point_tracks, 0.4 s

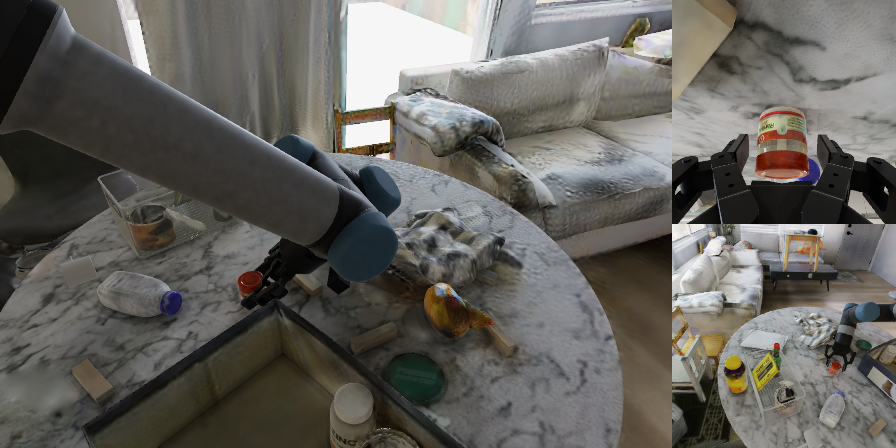R -139 108 772, -70 55 46, -9 58 -81, 61. Camera 572, 0 -81 -58
0: (301.4, 251.0, 0.716)
1: (260.0, 271.9, 0.805)
2: (249.1, 304.6, 0.739)

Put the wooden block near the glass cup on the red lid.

0: (313.7, 224.8, 0.685)
1: (275.8, 249.9, 0.782)
2: (261.8, 282.8, 0.714)
